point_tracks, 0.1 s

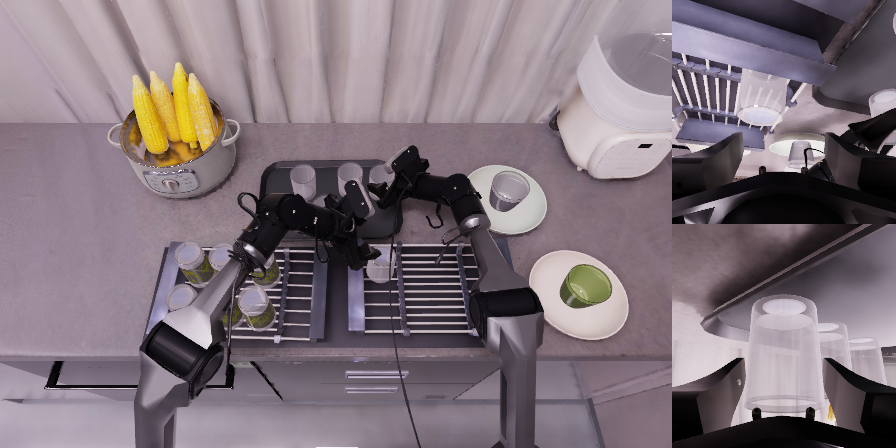R 109 -107 994, -61 -21 76, -68 63 -37, 65. L 61 27 832, 67 21 71, -31 -79 52, 76. Camera 859, -1 -51 -86
0: (420.5, 186.4, 0.903)
1: (393.3, 168.6, 1.010)
2: (370.3, 189.9, 0.979)
10: (325.0, 224.9, 0.747)
11: (358.4, 218.3, 0.857)
12: (375.2, 257.5, 0.807)

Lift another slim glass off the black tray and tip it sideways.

0: (420.4, 186.3, 0.903)
1: (390.3, 171.2, 1.006)
2: (373.3, 187.0, 0.983)
10: (318.2, 216.8, 0.739)
11: (354.8, 208.1, 0.848)
12: (374.0, 249.8, 0.791)
